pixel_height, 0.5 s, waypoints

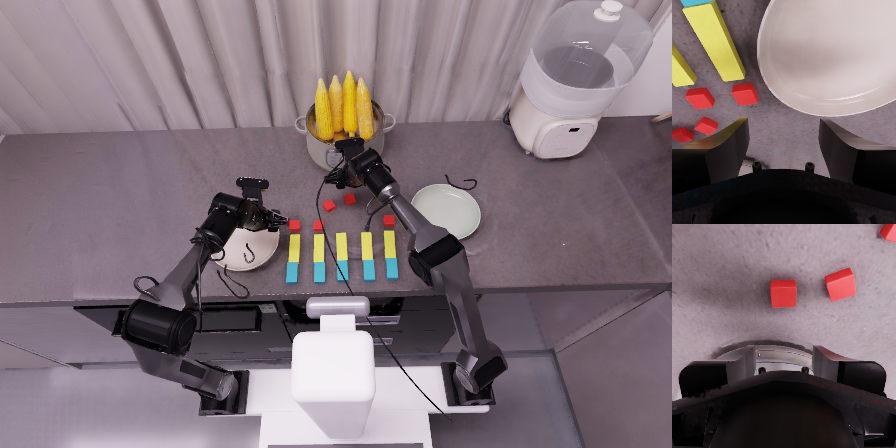R 19 810 691, -13 84 53, -98 -3 -20, 51. L -210 797 543, 7 88 46, -99 0 15, 59. Camera 913, -2 83 56, 100 3 0

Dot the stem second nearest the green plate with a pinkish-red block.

R351198018485503492501 L264222115500500500501
